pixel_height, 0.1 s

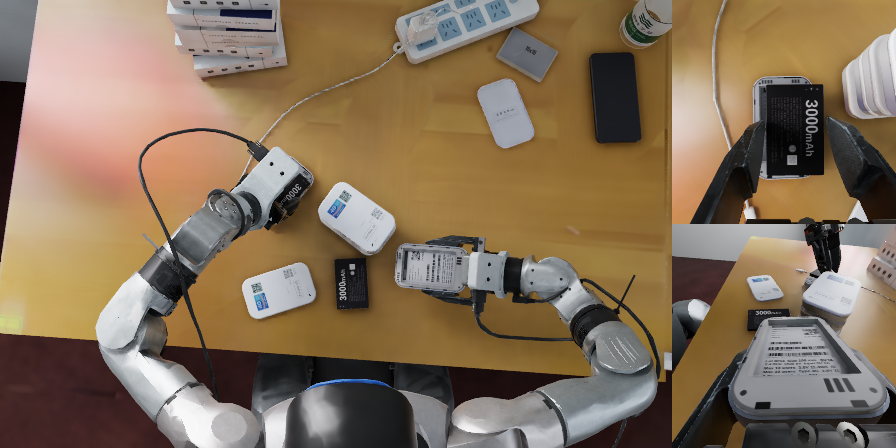R 134 1045 89, -92 37 12, 10 -8 99, 62. L -83 1070 206, 39 83 40, 73 -2 -68, 48. Camera 1115, 0 99 14, 100 0 0

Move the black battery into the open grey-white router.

R434262031489515511483 L280185043503498500487
